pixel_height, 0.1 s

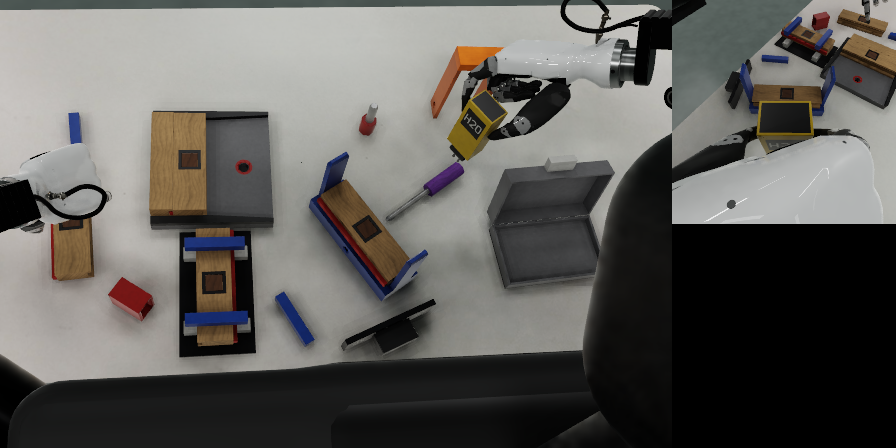R 276 681 445, -59 65 -49, -64 0 77, 39, tips -36 116 223, -30 171 204, -40 120 159, -60 125 150, -80 130 142. L -227 832 361, -16 99 4, 78 10 62, 70, tips 35 101 227, 27 186 205, 41 123 159, 61 128 151, 82 134 144. Camera 879, 13 91 40, 99 -14 0

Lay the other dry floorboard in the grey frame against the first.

R479123197500500500461t500500500m500500500l500500500 L064213046500500500506t500501500i500499500
